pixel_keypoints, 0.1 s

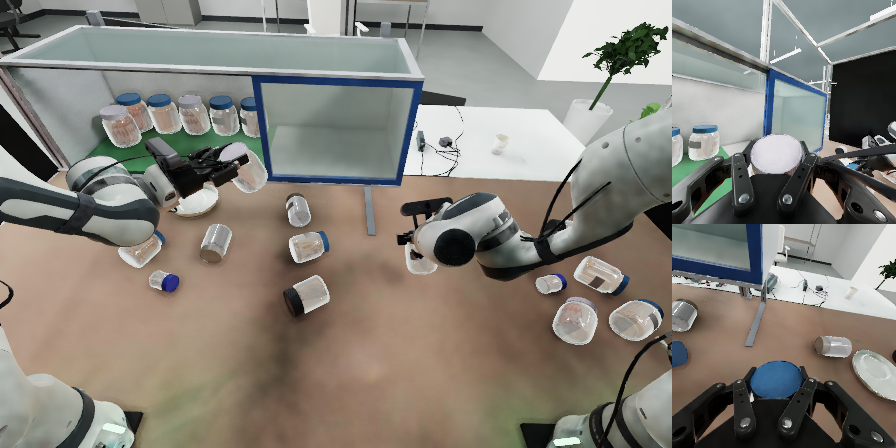R 238 30 912, 8 -3 100, 99 -14 -9, 70. L -241 -176 779, 74 -53 42, 67 49 -56, 73. Camera 822, 3 -71 -71

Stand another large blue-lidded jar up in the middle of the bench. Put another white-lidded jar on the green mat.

R578518485556506484584502487 L349404505400373513382360501
